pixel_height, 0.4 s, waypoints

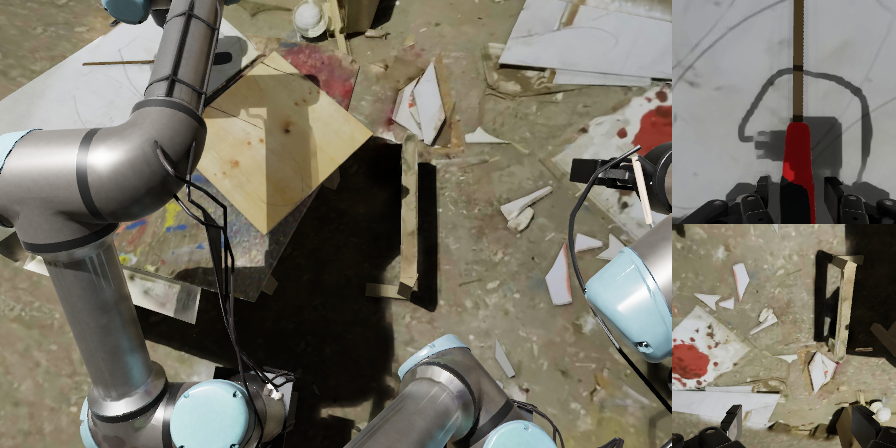R 320 565 259, 6 88 47, -99 0 12, 88. L -383 859 707, 0 100 -9, 3 9 100, 50. Camera 1333, -6 94 33, 100 7 0

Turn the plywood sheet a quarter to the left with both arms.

L183041529500500500501
